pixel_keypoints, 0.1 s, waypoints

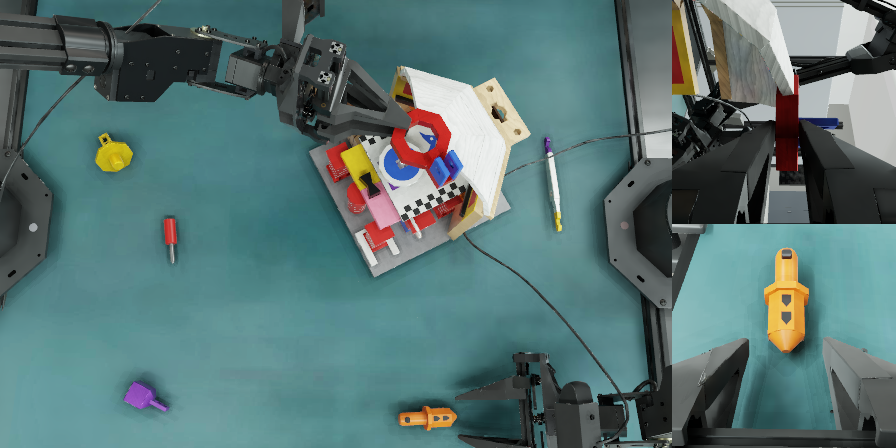R 162 241 731, -92 12 38, -4 -98 21, 42. L 58 -104 587, 95 32 -4, 3 -21 -98, 12. Camera 784, 3 -21 -98

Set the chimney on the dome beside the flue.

R715783516617820517614739515 L445289499558338509556349489
